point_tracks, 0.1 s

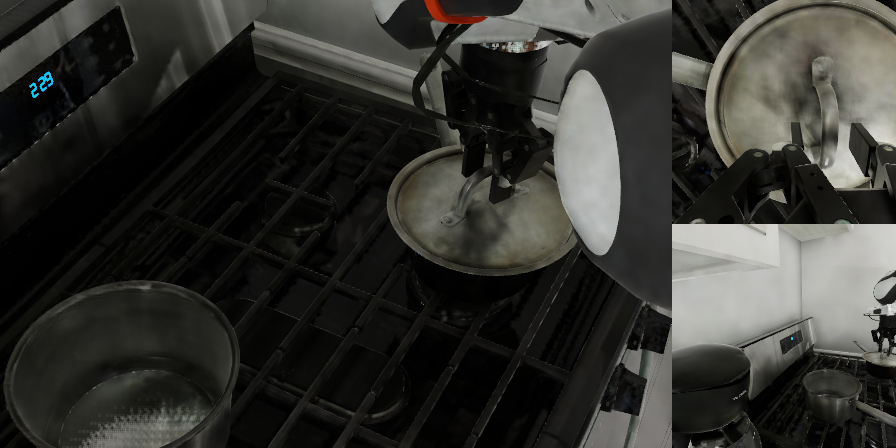R 145 -45 989, 0 73 69, 51 60 -62, 40. Camera 801, 0 -73 -68
0: (501.0, 74.4, 0.906)
1: (468.3, 160.1, 1.007)
2: (505.8, 195.7, 0.970)

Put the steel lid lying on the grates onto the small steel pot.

0: (504.7, 45.5, 0.886)
1: (466.4, 131.7, 0.992)
2: (516.4, 176.7, 0.943)
